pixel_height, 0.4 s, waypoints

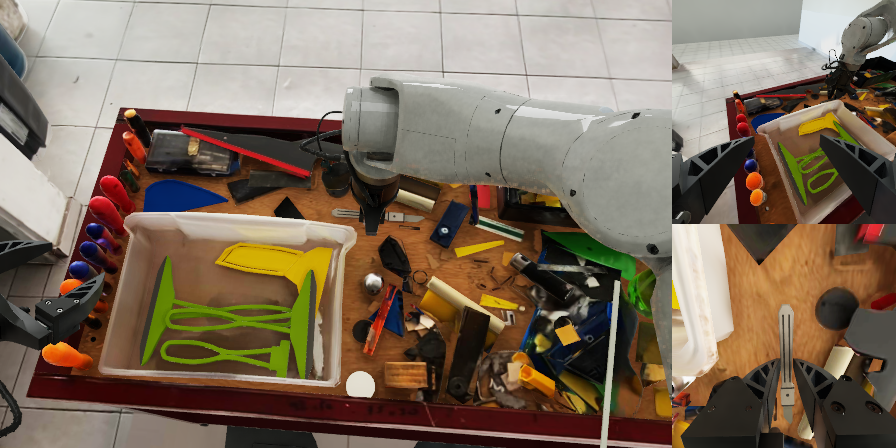R 64 733 364, 0 100 0, 9 0 100, 15. L -305 523 195, 40 60 69, 87 -3 -48, 90. Camera 745, 0 90 43, 100 0 0

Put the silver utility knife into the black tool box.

R376211024500500500485
